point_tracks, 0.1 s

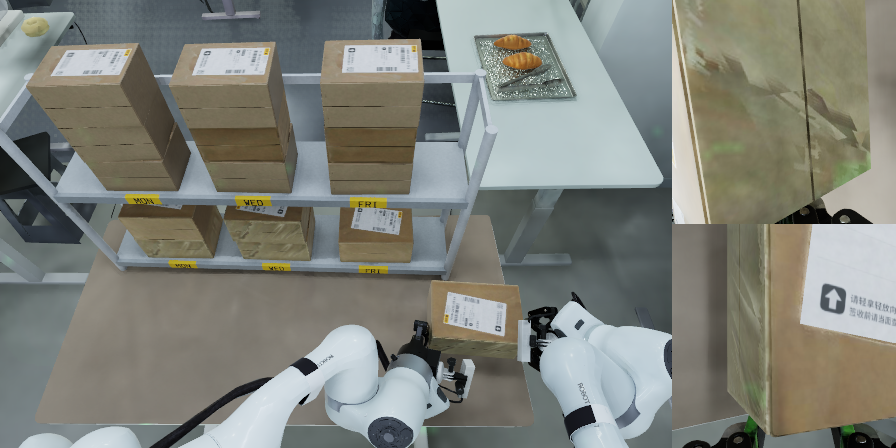R 414 250 977, -29 13 95, 6 -99 15, 42. L 203 245 1006, 35 -26 90, -3 96 29, 0. Camera 1118, -6 -56 -82
0: (564.7, 343.4, 0.863)
1: (522.3, 350.8, 0.972)
2: (522.1, 322.4, 0.981)
10: (414.5, 359.0, 0.898)
11: (424.0, 334.8, 1.009)
12: (424.8, 327.0, 1.004)

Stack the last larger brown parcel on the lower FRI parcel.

0: (540.5, 322.9, 0.863)
1: (500.5, 332.9, 0.972)
2: (500.3, 304.5, 0.981)
10: (401.7, 353.3, 0.895)
11: (412.7, 320.8, 1.000)
12: (413.4, 313.8, 0.991)
